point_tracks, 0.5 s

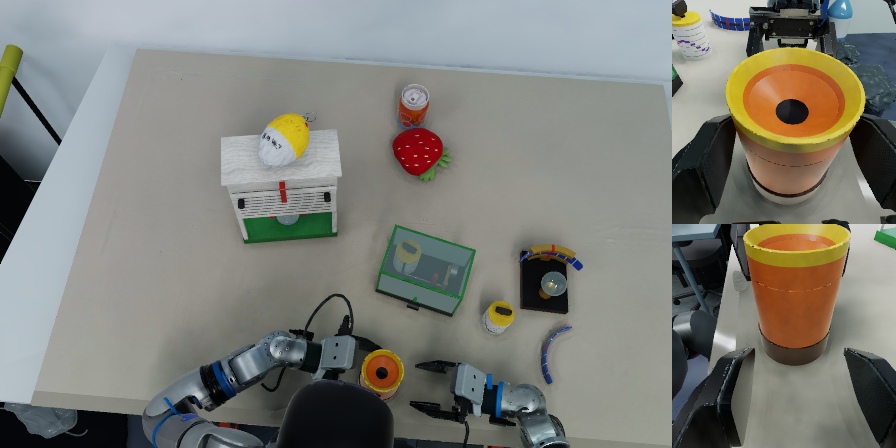R 140 272 986, -93 -7 37, 23 -87 43, 61. L 67 246 972, 93 28 24, -15 89 -44, 67. Camera 1058, 1 -44 -90
0: (492.7, 398.5, 0.942)
1: (415.3, 410.1, 0.969)
2: (423.6, 362.6, 1.003)
10: (308.4, 356.5, 0.943)
11: (373.3, 399.6, 0.952)
12: (379.7, 346.9, 0.991)

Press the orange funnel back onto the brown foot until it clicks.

0: (492.8, 398.5, 0.942)
1: (415.3, 410.4, 0.968)
2: (423.7, 362.3, 1.004)
10: (308.2, 356.6, 0.945)
11: (373.3, 396.6, 0.956)
12: (379.0, 350.5, 0.991)
